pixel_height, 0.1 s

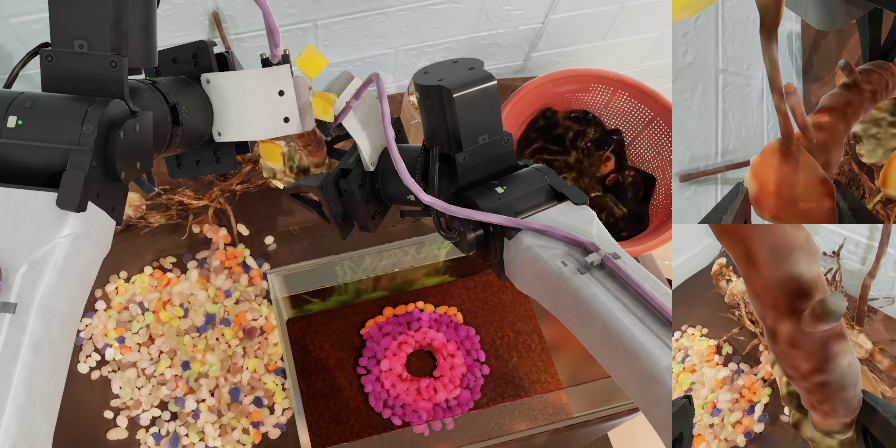R -23 553 290, -81 50 32, 48 24 84, 66. L -84 469 315, 38 72 58, 17 56 -81, 30. Camera 754, 0 92 38, 100 0 0

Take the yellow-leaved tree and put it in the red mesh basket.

R307161194502502499499 L243103288501500500490
